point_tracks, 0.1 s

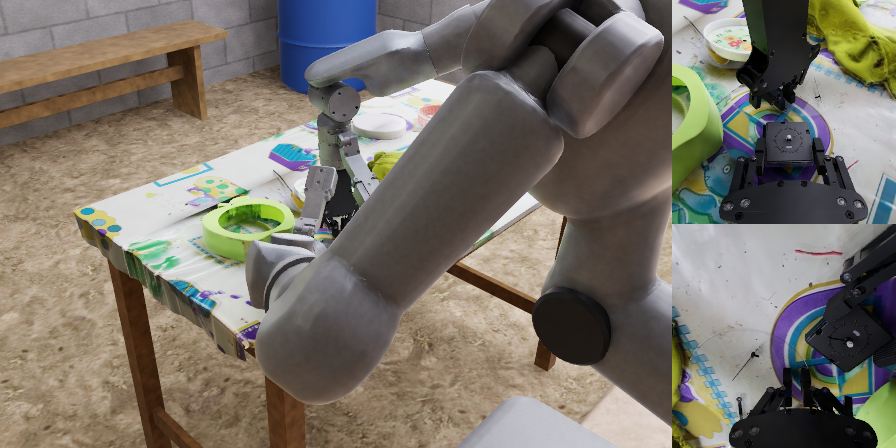R 7 12 1230, 5 86 51, -89 27 -37, 9. L -8 42 1155, 22 -6 97, 97 13 -21, 47. Camera 658, 0 -86 -52
0: (337.0, 171.0, 1.170)
1: (347.2, 228.4, 1.236)
2: (332.9, 232.7, 1.225)
10: (314.2, 256.2, 1.038)
11: (350.7, 251.1, 1.148)
12: (312.6, 245.8, 1.162)

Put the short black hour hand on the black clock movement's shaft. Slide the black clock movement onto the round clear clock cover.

0: (336.8, 171.2, 1.170)
1: (347.4, 228.4, 1.236)
2: (332.5, 232.9, 1.225)
10: (315.2, 258.3, 1.038)
11: (339.2, 252.0, 1.152)
12: (326.1, 250.2, 1.157)
